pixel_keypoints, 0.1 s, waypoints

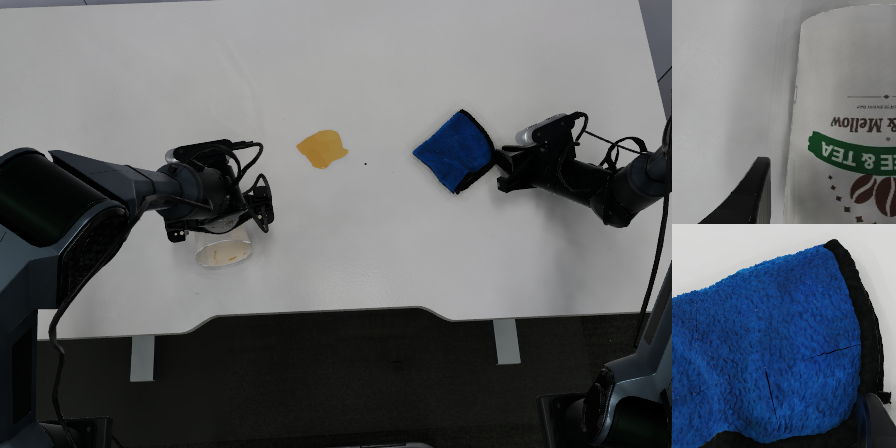R 273 -112 1007, -50 -34 80, 84 -42 35, 15. L -173 -7 924, -16 13 98, 96 -21 18, 98. Camera 942, 0 -31 -95

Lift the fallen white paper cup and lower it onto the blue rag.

R723434506659411509673401507 L383479544424486538345510538
